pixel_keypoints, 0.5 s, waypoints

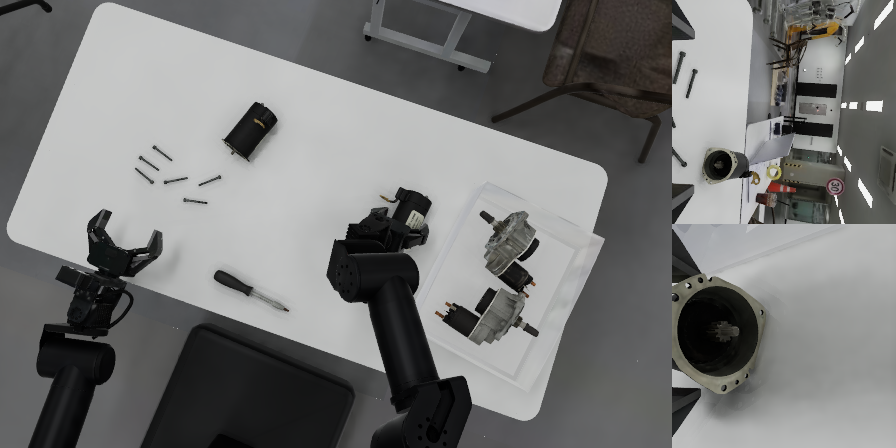R 145 -6 1128, 49 -28 83, -85 -38 37, 84. L -393 -20 1059, 37 -92 13, 93 36 -12, 107. Camera 1156, 0 -10 -99

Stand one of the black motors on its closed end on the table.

R545520502580502510559489493
